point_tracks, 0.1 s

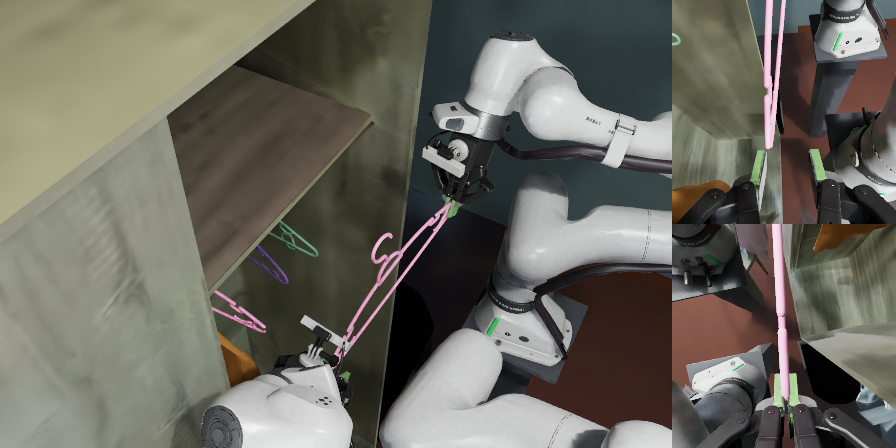R 222 -30 1228, -21 83 52, -76 -47 45, 7. L -7 252 1071, 38 0 92, 84 42 -35, 42. Camera 1373, 0 -68 -74
0: (470.0, 153.9, 1.166)
1: (456.2, 211.9, 1.222)
2: (444.6, 205.5, 1.234)
10: (301.5, 389.6, 0.960)
11: (347.7, 381.6, 1.060)
12: (316.9, 363.2, 1.082)

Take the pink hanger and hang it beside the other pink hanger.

0: (450.8, 168.6, 1.172)
1: (438.7, 221.2, 1.242)
2: (431.4, 215.6, 1.252)
10: (286.0, 427.8, 0.941)
11: (331.0, 410.2, 1.046)
12: (298.9, 392.7, 1.063)
